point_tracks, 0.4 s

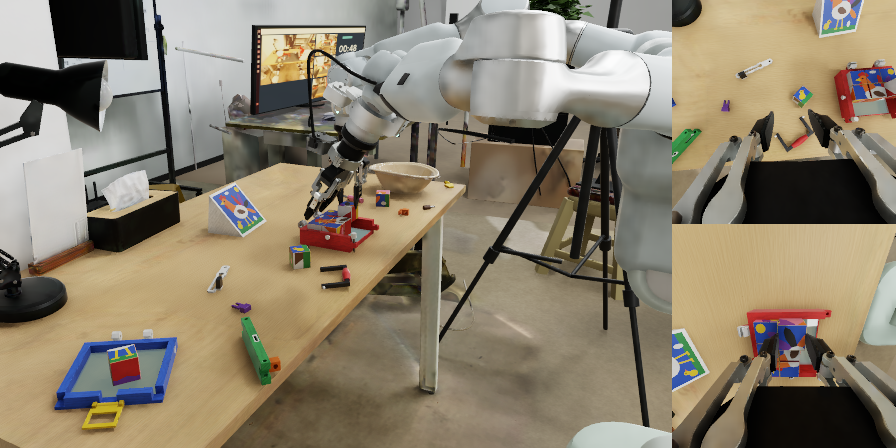R 29 -49 1357, 0 94 34, 90 15 -42, 38. L -39 -23 1088, -44 71 54, 46 -34 82, 46. Camera 484, 0 -94 -33
0: (348.7, 154.1, 1.316)
1: (337.4, 201.9, 1.369)
2: (359.3, 205.3, 1.345)
10: (343.8, 163.2, 1.023)
11: (323.7, 206.3, 1.115)
12: (306.7, 217.5, 1.060)

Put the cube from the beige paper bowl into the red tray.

0: (348.4, 156.8, 1.315)
1: (339.0, 204.9, 1.366)
2: (357.0, 207.6, 1.347)
10: (343.9, 163.2, 1.023)
11: (323.8, 206.2, 1.115)
12: (306.7, 217.5, 1.060)
